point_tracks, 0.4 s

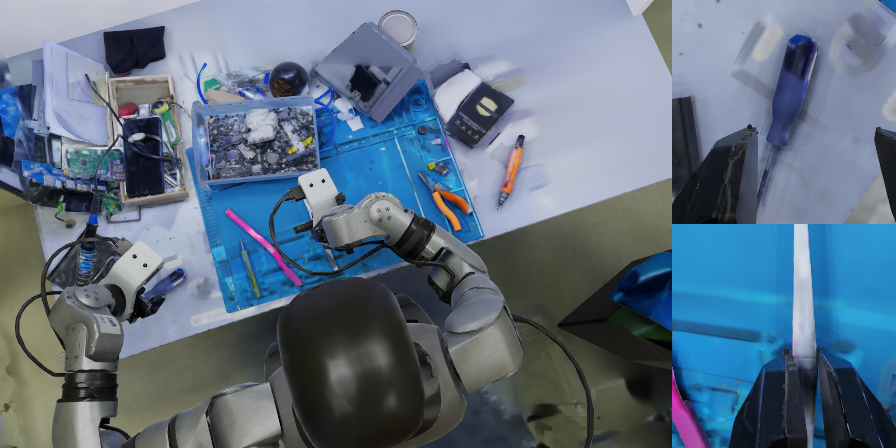R -28 5 1027, -25 1 97, 90 -35 24, 9. L -289 101 950, 22 -7 97, 78 61 -13, 47. Camera 1045, 0 -20 -98
0: (337.3, 226.8, 0.911)
1: (311.1, 230.3, 1.024)
2: (326.8, 224.2, 1.031)
10: (102.7, 304.6, 0.833)
11: (164.6, 303.1, 0.946)
12: (132.6, 275.9, 0.954)

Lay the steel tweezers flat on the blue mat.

0: (334.8, 231.7, 0.927)
1: (312.1, 232.7, 1.041)
2: (323.2, 229.5, 1.045)
10: (102.5, 304.5, 0.833)
11: (164.2, 302.7, 0.945)
12: (132.9, 276.0, 0.954)
